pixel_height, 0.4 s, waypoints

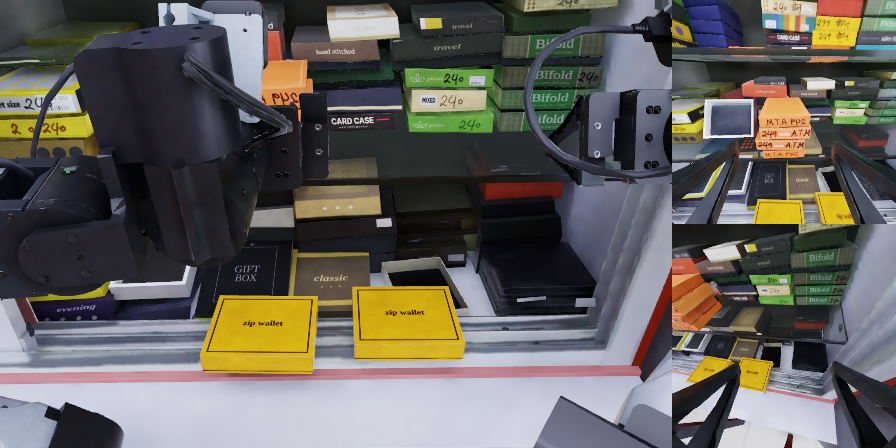R 238 175 416, -21 43 88, 98 8 20, 98. L -79 148 431, 0 -1 100, 100 -1 0, 97. Camera 495, 0 52 85, 100 1 0

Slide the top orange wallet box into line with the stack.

R606144320500500501499 L243114345500498502501
